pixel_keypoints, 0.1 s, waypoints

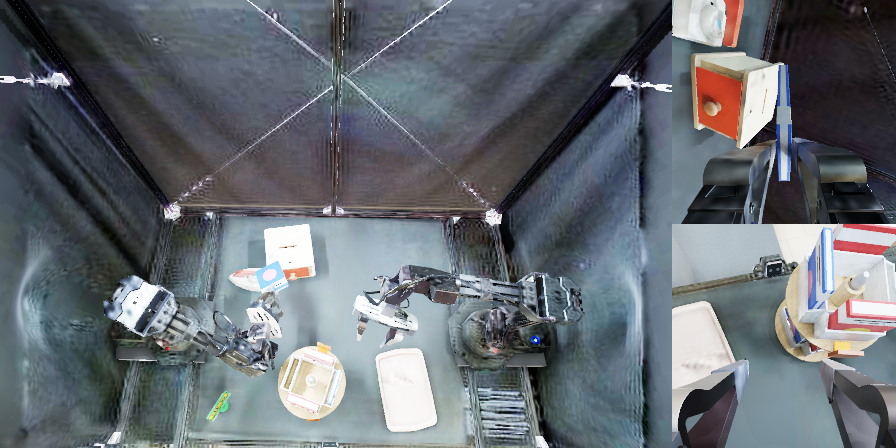R 86 281 923, -31 78 54, -94 -35 -3, 51. L -176 188 1073, 3 -72 70, -25 -68 -69, 10. Camera 1256, 2 -44 -90

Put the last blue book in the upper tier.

R579633498572689497543674494 L428668449432609467436615459
